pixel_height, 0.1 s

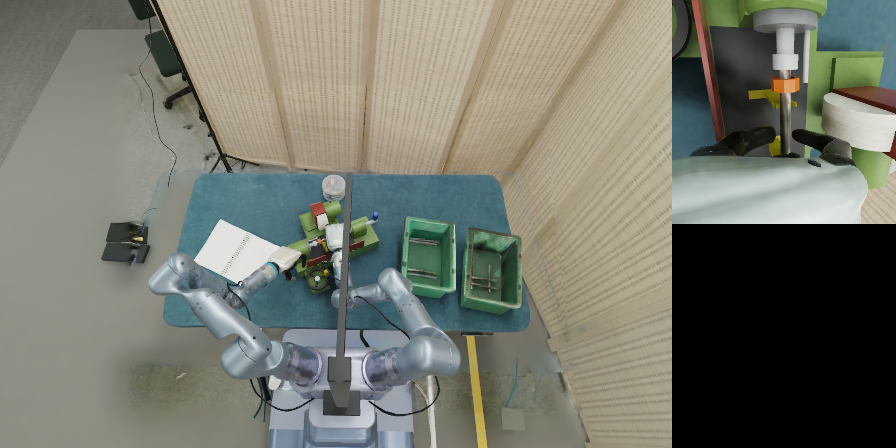R -39 1294 649, -13 94 32, -36 -34 87, 17, tips 0 106 103, -20 123 130, -26 79 87, -42 75 79, -59 69 78. L -155 1238 487, 35 92 -19, 54 -4 84, 46, tips 4 86 124, 21 127 146, 30 69 105, 44 68 91, 58 62 77. Camera 1407, -2 88 48, 100 2 0

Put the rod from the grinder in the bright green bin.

R331238114500499500507t500500499i500499500 L299272169500500500508t500500500i500500500m500500500l500500500
